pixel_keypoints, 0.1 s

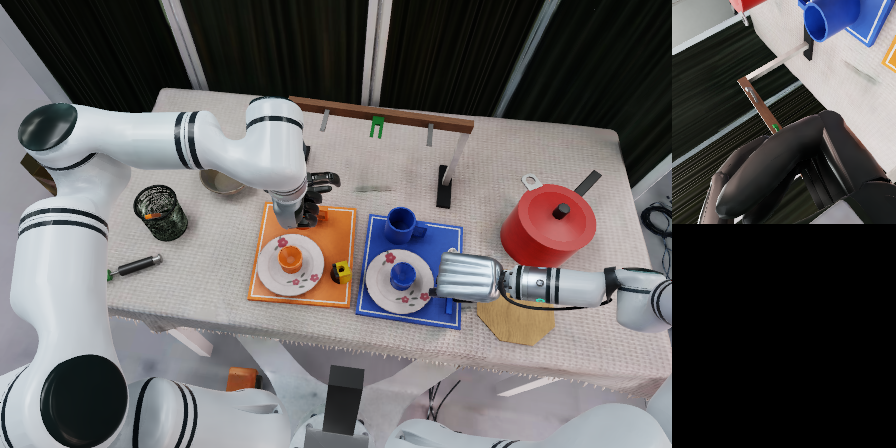R 218 140 830, -8 68 73, -98 -19 6, 11, tips -19 103 109, -40 114 133, -37 79 86, -44 88 62, -63 86 55. L -4 -66 737, 73 -35 58, -53 22 81, 25, tips 4 94 112, 25 117 141, 24 83 82, 40 84 70, 57 81 61. Camera 834, 0 -47 -88

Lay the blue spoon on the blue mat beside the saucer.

R630555509617613508607610507t500500500i500500500 L441477500490449503506436497t500500499i500500500m500500500
